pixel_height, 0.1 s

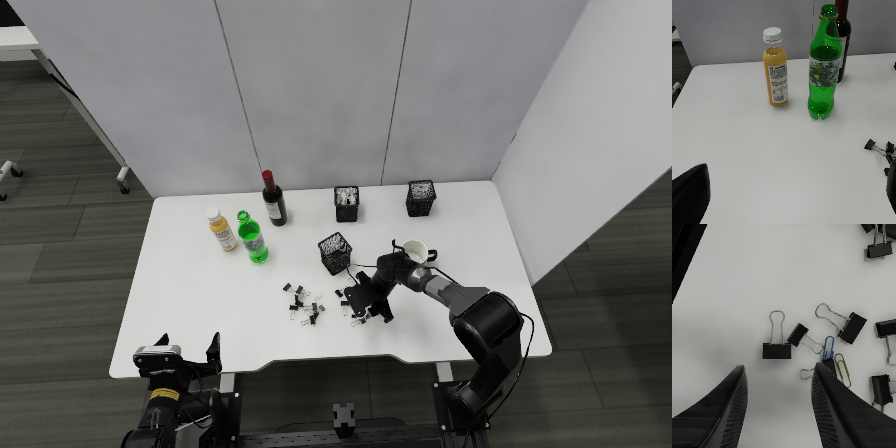R 57 961 327, -26 96 -14, -48 -1 88, 37. L -320 771 199, -4 46 88, 100 4 3, 99. Camera 1040, -2 85 53, 100 2 0

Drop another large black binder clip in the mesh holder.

R367310072499502499501 L191340269
